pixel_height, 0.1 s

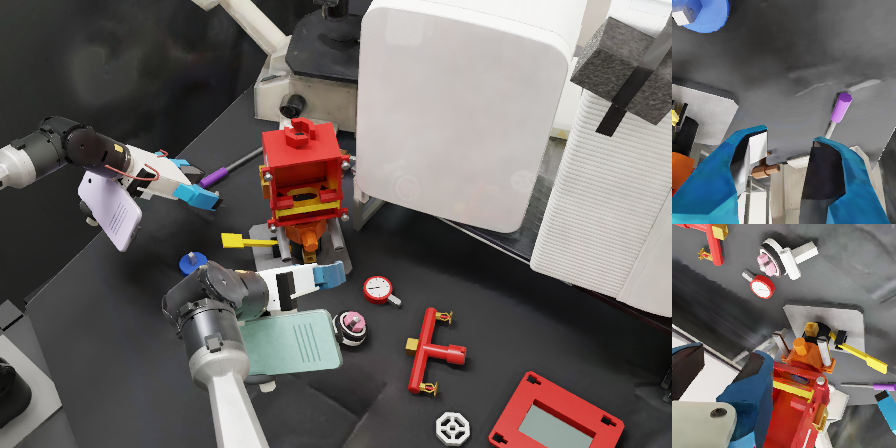R -27 905 644, 34 75 57, -93 37 7, 45. L -219 1029 907, 43 81 40, -65 -2 76, 37. Camera 1119, 0 78 63, 100 0 0

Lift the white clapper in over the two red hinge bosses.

R314273206493493492501 L206182077500498498499
